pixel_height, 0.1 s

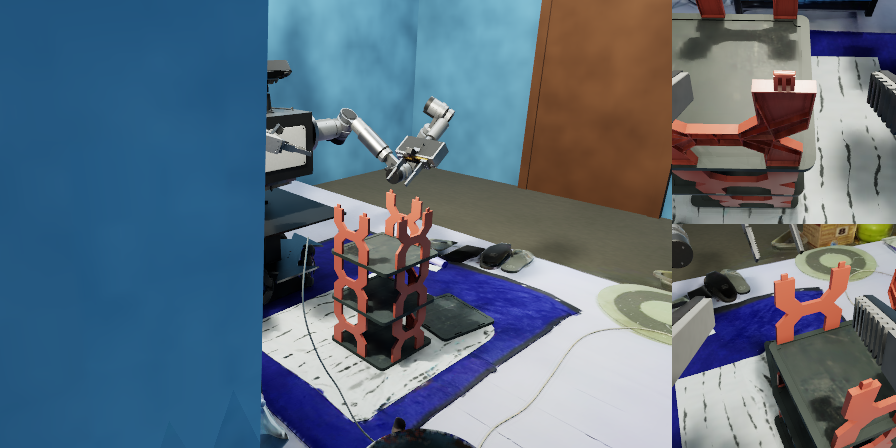R -95 304 1464, 89 34 32, 34 0 -94, 56. L 206 424 1582, -60 60 -53, -67 -1 75, 70. Camera 938, 0 34 94, 100 0 0

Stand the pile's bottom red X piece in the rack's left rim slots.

done
